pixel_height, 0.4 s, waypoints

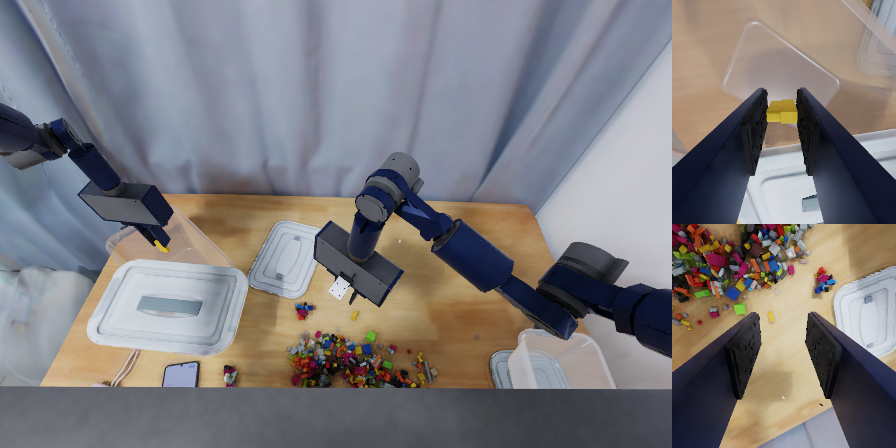R 28 616 308, -9 99 8, -79 -12 60, 33. L -421 636 454, 10 100 0, 98 -10 -19, 20. Base. Camera 824, 1 78 62, 100 -1 0

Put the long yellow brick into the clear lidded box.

R350304145521473475501 L178261100499500500494 B500500500
